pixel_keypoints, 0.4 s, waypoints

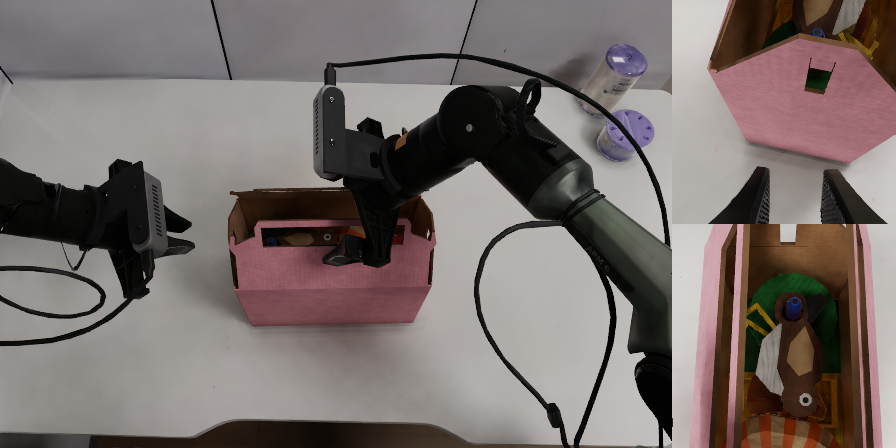R -3 -11 668, -58 35 73, -4 -91 41, 99. L -186 14 707, 62 17 76, 25 88 -40, 22. Camera 863, 1 -40 -91

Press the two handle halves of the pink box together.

R567421508498561506495415508 L252492500349544499344493501
